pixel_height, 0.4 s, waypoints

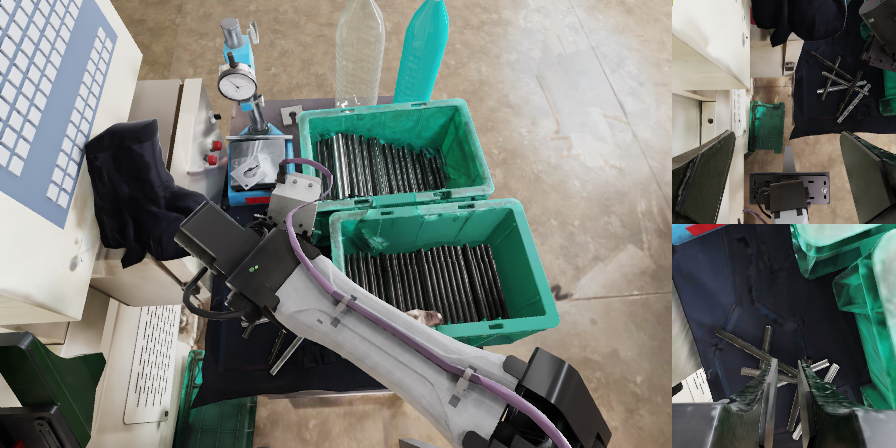R -76 567 215, 8 76 64, 97 9 -22, 16. L -246 337 35, -4 59 81, 100 0 4, 87. Camera 706, 0 90 44, 100 0 0

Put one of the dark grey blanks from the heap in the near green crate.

R280322067510522494501 L035365369500500500501
